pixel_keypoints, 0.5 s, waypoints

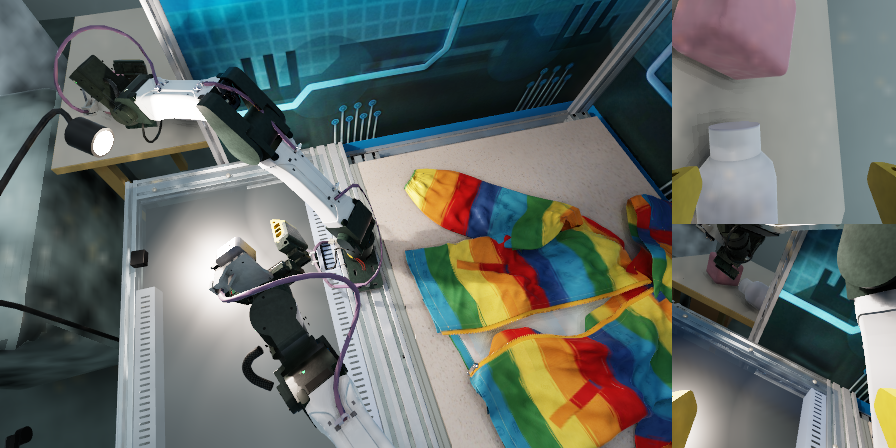R -137 31 591, -41 -76 51, 81 -56 -18, 92. L -467 -315 851, -31 -50 81, 4 -85 -52, 89. Camera 749, 0 -46 -89

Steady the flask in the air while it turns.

done
